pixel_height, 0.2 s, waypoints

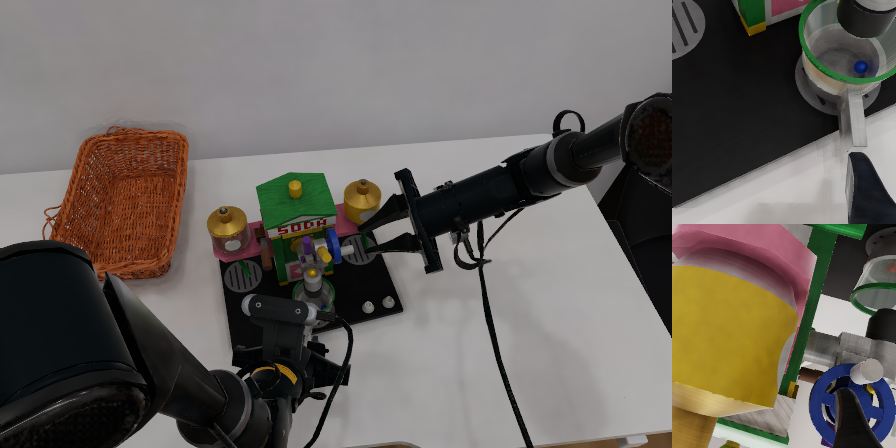R 51 546 388, -85 52 -4, 26 35 -90, 26. L -46 624 266, 12 71 69, 98 0 -17, 21. Camera 695, 0 80 60, 100 0 0

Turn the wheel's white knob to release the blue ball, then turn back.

R378239154499500500501 L302343071500500500501
